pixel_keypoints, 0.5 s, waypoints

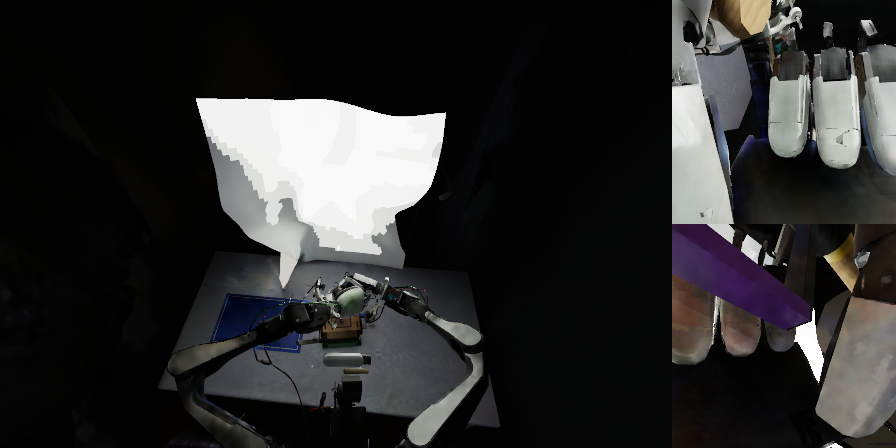R 17 278 1067, -76 20 -61, 58 62 -53, 39, tips 43 105 70, 46 40 77, 26 76 6, 41 75 -7, 54 72 -21. L 20 220 1003, -5 33 94, 99 -10 8, 18, tips 43 -93 68, 44 -48 68, 25 -71 7, 30 -78 -18, 50 -69 -22. Camera 1209, 1 -64 -77

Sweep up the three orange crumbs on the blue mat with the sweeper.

R577570505548562527557586517 L508591500508597499503599501t500500500i500500500r500500500l500500500
